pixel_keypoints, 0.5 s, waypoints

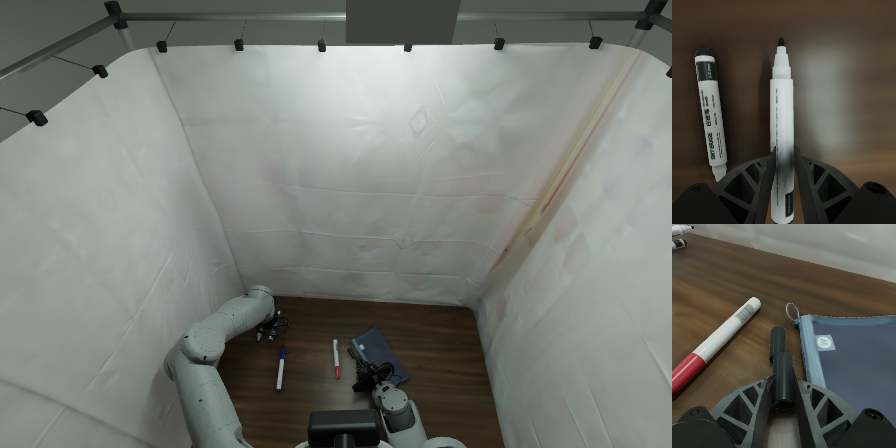R 87 513 1202, -38 -17 91, 88 -35 31, 16. L -243 407 1271, 5 59 81, 99 10 -13, 16. Camera 1250, -2 -69 -72

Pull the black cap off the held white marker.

R538738505520711506525707502 L428642529437659528432659526
